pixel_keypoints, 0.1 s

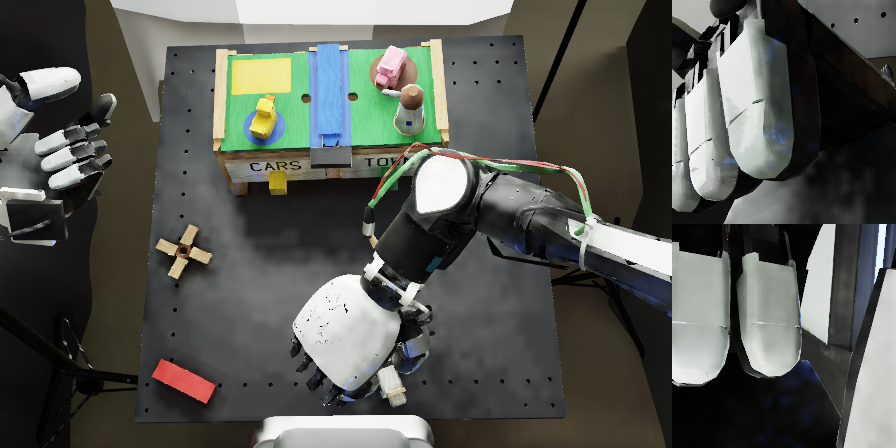R 54 160 789, 45 78 44, 85 -52 6, 20, tips 39 95 67, 41 49 72, 22 74 4, 36 74 -10, 49 73 -28. L -243 -129 726, 50 -87 3, 38 25 89, 36, tips 24 -101 84, 23 -39 86, 23 -73 23, 39 -70 12, 57 -68 2. Camera 839, -5 -35 -94

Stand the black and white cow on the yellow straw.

R512539464537687470555676469i500499500r500500500 L191462500274322502232285497t500500500i500500500
